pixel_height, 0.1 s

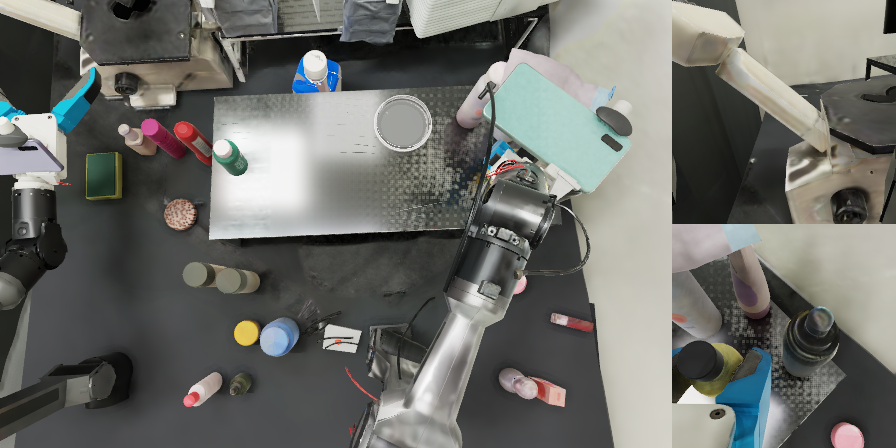R 283 653 200, 39 82 42, 73 0 -68, 46. L -507 647 370, -11 1 99, 99 13 11, 157. Camera 855, -1 99 15, 100 1 0

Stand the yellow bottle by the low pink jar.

R519159221500501499485 L042066207500500500500
